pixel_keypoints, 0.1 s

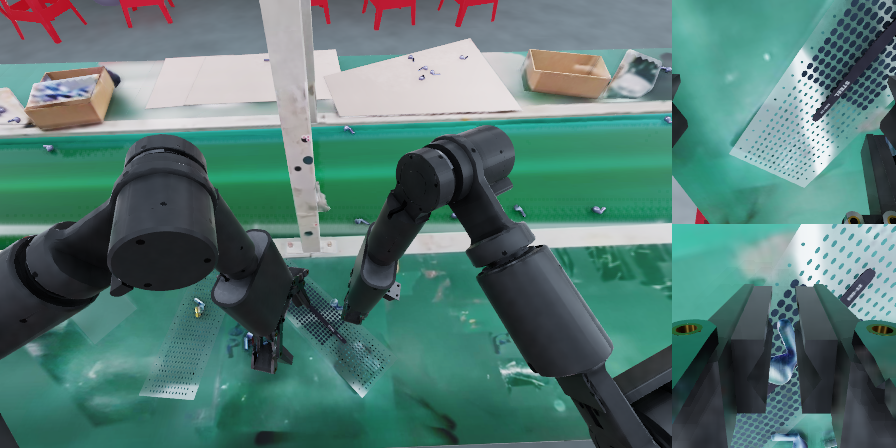R 25 145 581, -16 55 82, -21 79 -57, 10. L -64 167 516, 20 61 77, 24 -79 57, 76. Base. Camera 613, -1 -58 -81

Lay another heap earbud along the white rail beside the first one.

R553547569536584553535600563 L432608500468615502450707497 B500500500
